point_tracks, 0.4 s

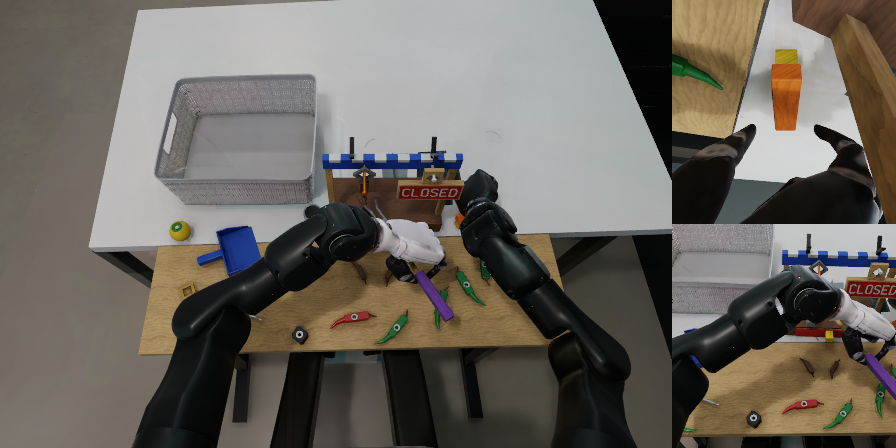R 299 -32 907, 50 22 84, -37 -82 44, 48, tips 2 82 169, 2 147 186, -10 96 122, -27 101 119, -48 106 117. L 152 98 763, 18 69 70, 94 -32 8, 18, tips -4 105 163, -3 144 171, 7 109 114, 24 112 115, 42 111 114. Camera 862, -4 -45 -89
0: (463.5, 193.0, 0.807)
1: (486.4, 222.0, 0.892)
2: (469.8, 196.1, 0.922)
3: (0.002, 0.082, 0.169)
4: (0.002, 0.147, 0.186)
5: (-0.010, 0.096, 0.122)
6: (-0.027, 0.101, 0.119)
7: (-0.048, 0.106, 0.117)
10: (419.0, 233.2, 0.679)
11: (431.7, 275.6, 0.764)
12: (411.9, 282.8, 0.761)
13: (-0.004, 0.105, 0.163)
14: (-0.003, 0.144, 0.171)
15: (0.007, 0.109, 0.114)
16: (0.024, 0.112, 0.115)
17: (0.042, 0.111, 0.114)

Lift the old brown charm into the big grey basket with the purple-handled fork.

0: (463.4, 193.0, 0.807)
1: (486.1, 221.6, 0.893)
2: (470.1, 196.6, 0.921)
10: (419.7, 232.2, 0.674)
11: (427.7, 275.9, 0.760)
12: (417.1, 279.7, 0.758)
